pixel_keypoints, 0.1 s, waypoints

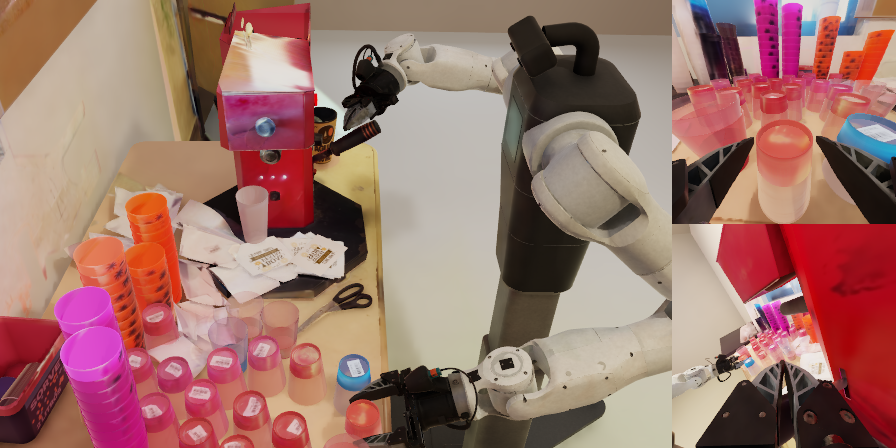R 28 -206 1381, -54 68 -50, -72 -7 69, 0. L 40 322 1056, -95 26 17, -2 -60 80, 79. Camera 965, 0 -80 -60

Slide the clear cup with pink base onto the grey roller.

R542307500517355500510356500 L597741482523727484527806478
